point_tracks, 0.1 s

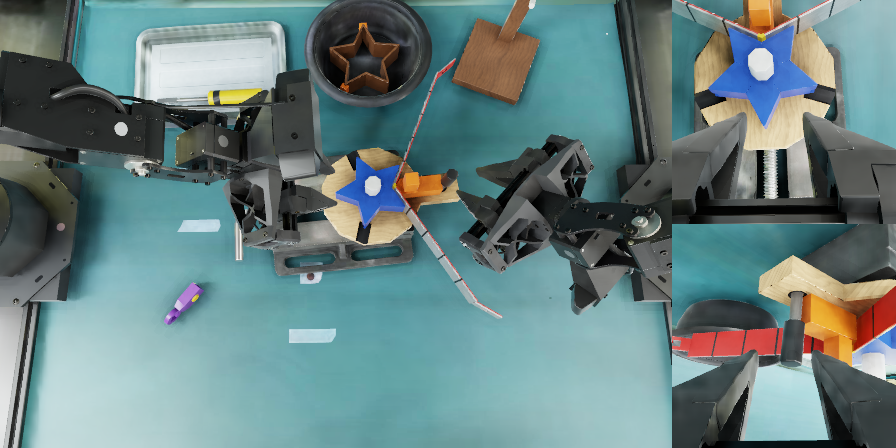R 161 -45 564, -43 -28 86, -68 73 -10, 29. L -10 -42 545, 67 12 73, 7 97 -23, 33. Camera 674, -2 -23 -97
0: (560.8, 212.3, 0.461)
1: (488.9, 169.7, 0.566)
2: (461.4, 200.4, 0.562)
10: (238.9, 163.5, 0.457)
11: (328.6, 209.2, 0.539)
12: (325.2, 163.7, 0.551)

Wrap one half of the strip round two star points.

0: (556.2, 225.6, 0.440)
1: (493.5, 186.1, 0.551)
2: (462.4, 204.2, 0.545)
10: (157.4, 179.7, 0.466)
11: (265.4, 222.4, 0.536)
12: (265.1, 175.2, 0.548)
